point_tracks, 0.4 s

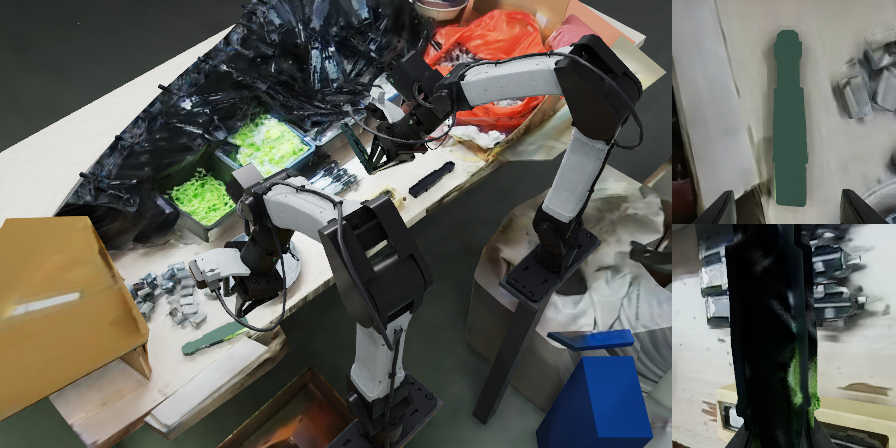R 72 -109 1343, -60 55 58, 64 -9 76, 18. L -162 125 1155, -44 73 53, -49 -69 54, 43. Camera 1083, 1 -61 -79
0: (417.0, 125.5, 1.273)
1: (368.0, 166.0, 1.328)
2: (380.2, 165.5, 1.357)
10: (264.1, 249.0, 1.091)
11: (227.7, 287.3, 1.172)
12: (243.9, 316.3, 1.138)

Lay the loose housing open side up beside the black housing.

0: (417.4, 116.0, 1.271)
1: (379.7, 156.9, 1.351)
2: (391.3, 160.9, 1.359)
10: (264.5, 249.6, 1.089)
11: (227.2, 287.4, 1.170)
12: (243.8, 317.3, 1.136)
